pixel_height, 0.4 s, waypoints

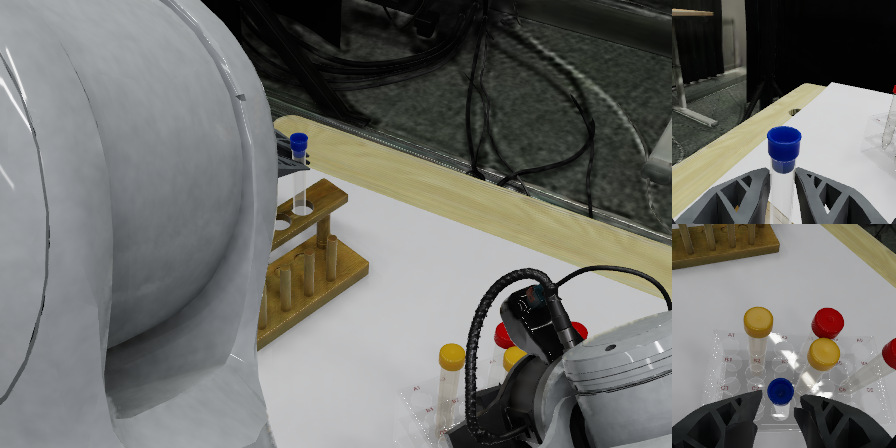R 132 630 472, -15 76 64, 93 -11 36, 25. L -39 611 731, 97 25 -2, -1 -4 -100, 12. Camera 752, 0 69 73, 100 0 0

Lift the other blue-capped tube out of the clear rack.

R503400109501500499482 L296197101499500500488
